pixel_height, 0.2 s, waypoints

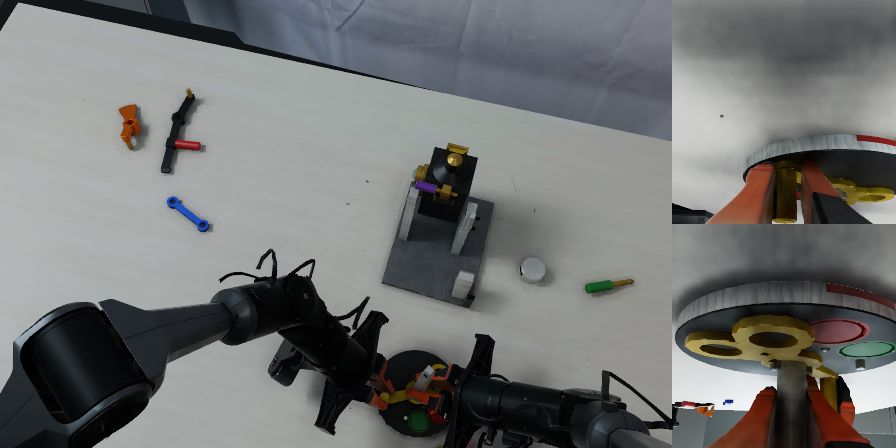R 112 855 163, -71 64 29, -37 1 -93, 15. L 58 870 158, 54 79 -30, 45 3 89, 15. Camera 895, 0 91 42, 100 0 0

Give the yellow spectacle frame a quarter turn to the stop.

R421391041499499501485 L383375028504495498499
